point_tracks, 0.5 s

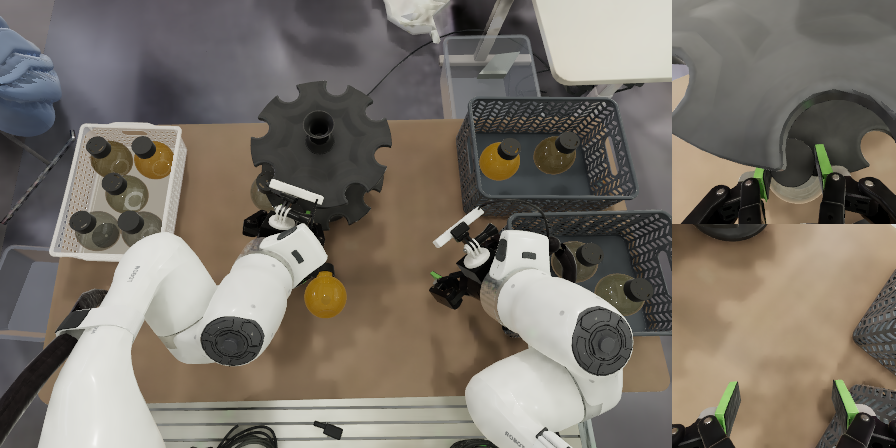R 213 67 773, -19 -16 97, 78 -63 5, 85. L -80 -17 790, 12 -44 89, 97 23 -2, 41. Camera 862, 0 -32 -95
0: (489.2, 279.7, 0.657)
1: (431.4, 279.2, 0.770)
2: (475.4, 242.5, 0.776)
10: (276.9, 246.5, 0.683)
11: (308.6, 218.9, 0.790)
12: (276.8, 211.3, 0.791)

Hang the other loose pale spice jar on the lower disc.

10: (264.1, 235.0, 0.686)
11: (293.1, 207.6, 0.793)
12: (266.2, 202.3, 0.794)
